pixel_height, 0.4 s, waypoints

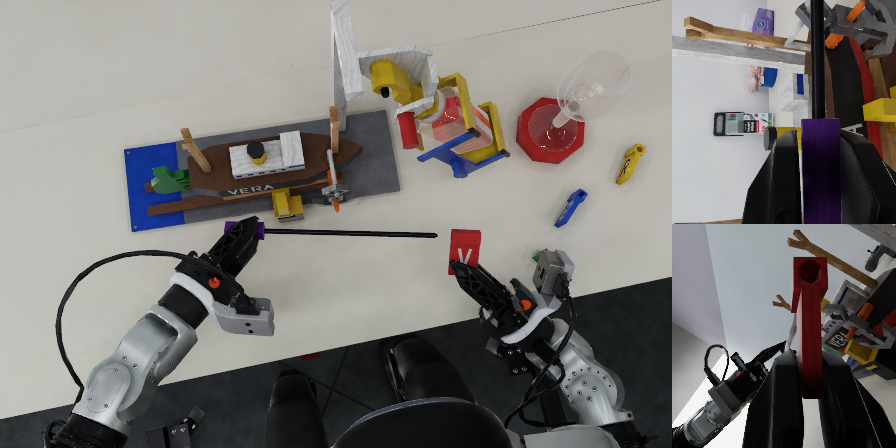R 140 700 90, -75 -28 60, 9 86 50, 7. L -96 693 130, 57 28 77, 3 93 -36, 15. Camera 844, 0 98 19, 100 0 0

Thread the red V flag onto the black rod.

R454269145499498503493 L252230150500500500485
